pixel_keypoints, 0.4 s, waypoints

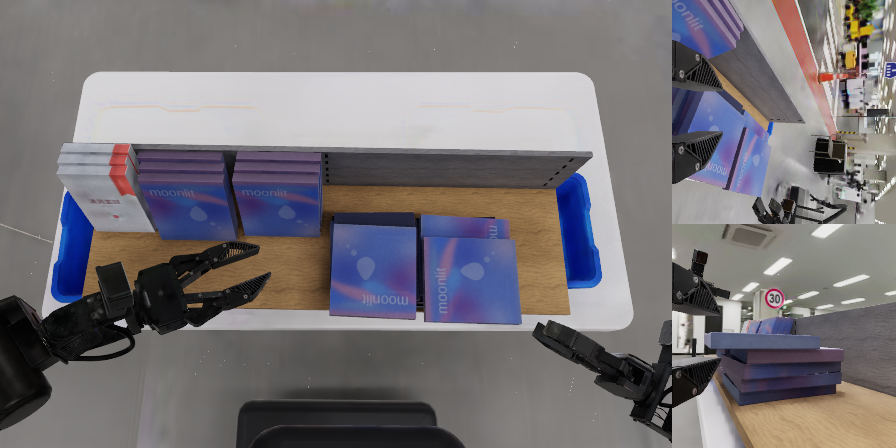R 343 174 804, -85 -50 17, 2 29 96, 39. L -112 58 703, 88 -30 37, 42 86 -28, 37. Camera 1002, 0 -30 -95

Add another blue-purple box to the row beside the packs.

R775725506713664506701667500 L339606500431590499414533501
